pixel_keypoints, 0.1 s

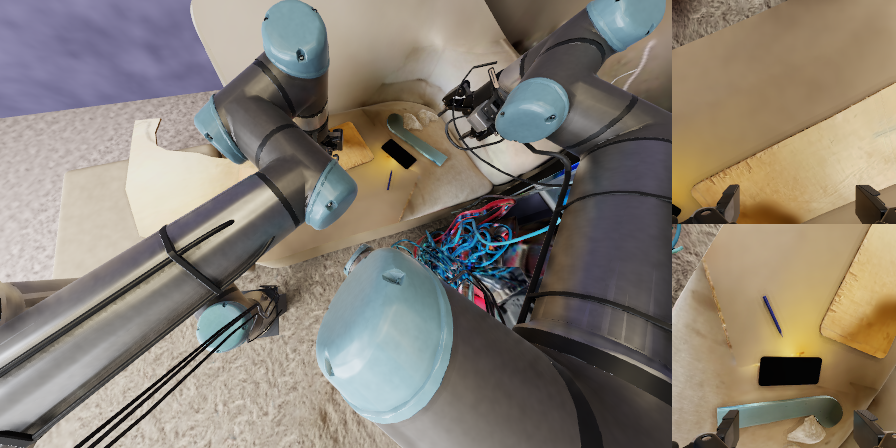R 331 -283 542, -11 -6 99, -73 -67 -13, 88. L -60 -205 525, -5 3 100, -100 -9 -5, 88. Camera 752, 6 -30 -95

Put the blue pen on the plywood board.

R653318580625377559608331566 L522359643498391613533400607
